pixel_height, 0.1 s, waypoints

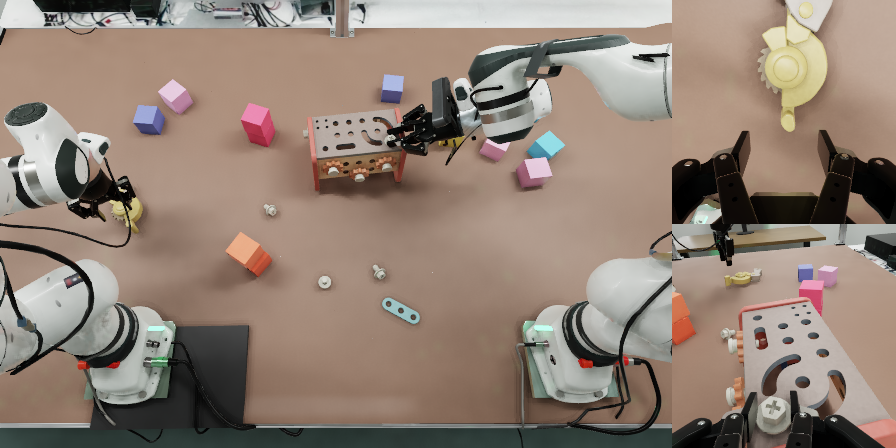R 140 872 554, -85 52 5, 8 4 100, 32. L -555 933 378, -4 99 -13, 86 10 50, 63. Camera 1040, 0 94 35, 100 0 0

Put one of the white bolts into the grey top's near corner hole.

R393137168500500500469 L117212107500500500499
